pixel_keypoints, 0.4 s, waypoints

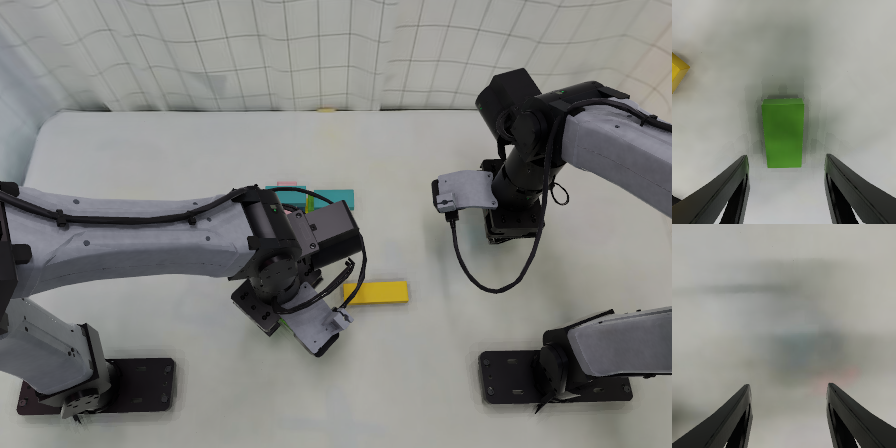R 227 -3 706, -1 43 90, -2 -90 43, 54. L -76 112 689, -2 42 91, -66 67 -33, 55. Camera 716, 1 -43 -90

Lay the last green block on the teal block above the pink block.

R685434500659534499651461501 L444589541432657535469598535
